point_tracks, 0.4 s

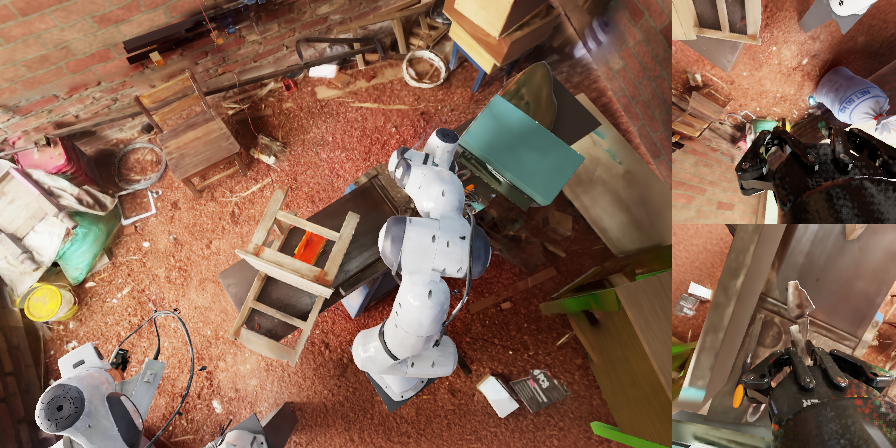R 284 -102 1386, -9 43 90, -85 -51 16, 24. L -513 363 914, -25 23 94, -24 92 -30, 62. Camera 1389, 0 -30 -95
0: (424.5, 178.0, 1.278)
1: (419.9, 198.9, 1.382)
2: (409.3, 192.9, 1.389)
10: (105.3, 384.0, 0.802)
11: (113.9, 394.1, 0.902)
12: (128.0, 358.4, 0.926)

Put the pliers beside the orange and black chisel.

0: (440.7, 187.6, 1.318)
1: (429.1, 205.4, 1.423)
2: (425.7, 201.2, 1.428)
10: (105.5, 383.9, 0.802)
11: (113.9, 394.0, 0.902)
12: (128.0, 358.3, 0.926)
